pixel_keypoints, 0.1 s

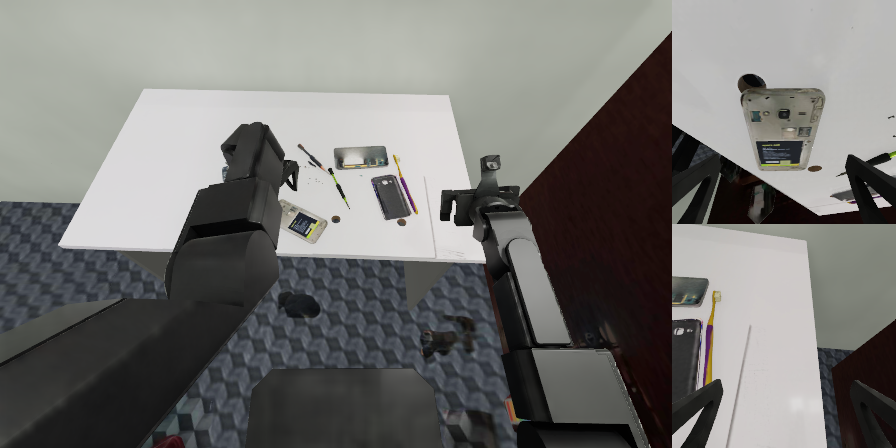R 288 -66 649, 7 -44 89, 99 -5 -10, 99. L -127 -48 694, 28 58 76, 48 -77 42, 99. Base. Camera 632, 0 -50 -87

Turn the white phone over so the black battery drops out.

R653489500 L425416510461447507434500510 B500500500
